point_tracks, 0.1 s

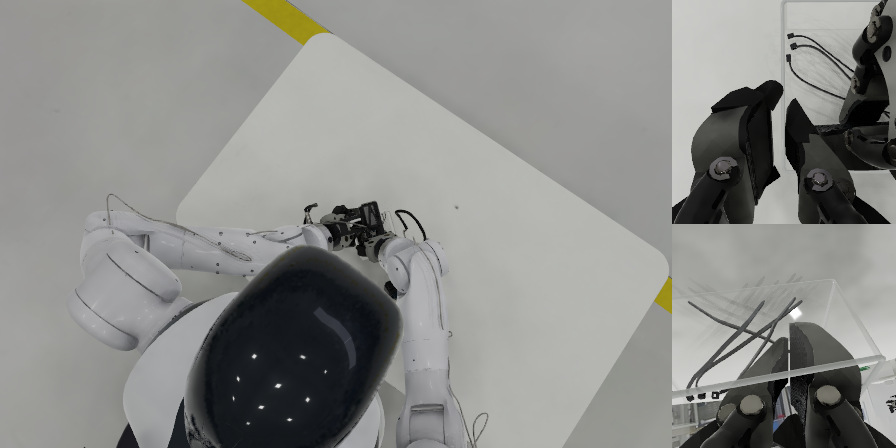R 64 31 1450, -36 -20 91, -88 38 -27, 0. L 55 -10 1413, 59 -29 75, 28 95 15, 1. Camera 1454, 0 -19 -98
0: (387.8, 250.3, 1.341)
1: (368.5, 236.0, 1.453)
2: (360.7, 239.5, 1.447)
10: (328.3, 236.1, 1.323)
11: (362.6, 224.0, 1.414)
12: (359.9, 214.8, 1.411)

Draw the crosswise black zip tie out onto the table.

0: (385.2, 253.7, 1.340)
1: (372.1, 236.7, 1.454)
2: (364.1, 240.1, 1.451)
10: (328.3, 236.1, 1.323)
11: (362.5, 223.7, 1.414)
12: (360.0, 215.1, 1.411)
